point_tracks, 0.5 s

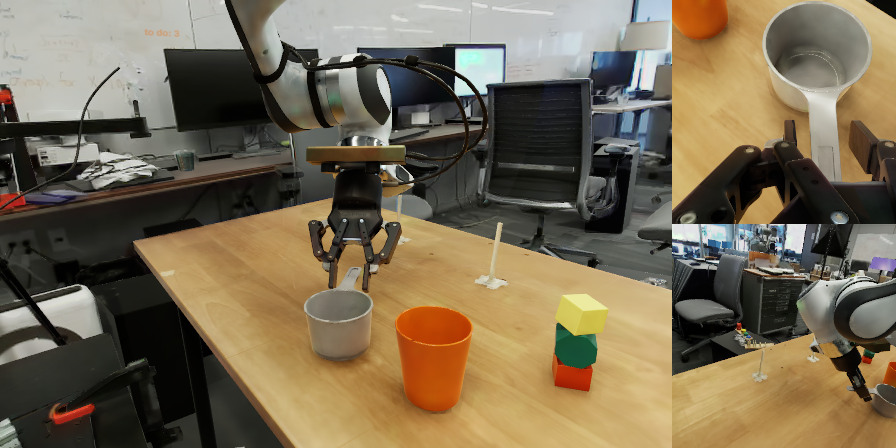R 19 84 602, -11 92 -37, -97 -2 23, 45. Camera 313, -5 -95 -30
0: (356.8, 206.6, 0.647)
1: (372.1, 284.6, 0.595)
2: (327.0, 282.2, 0.610)

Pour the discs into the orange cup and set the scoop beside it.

0: (360.6, 150.7, 0.573)
1: (397.6, 239.1, 0.535)
2: (315.4, 237.1, 0.560)
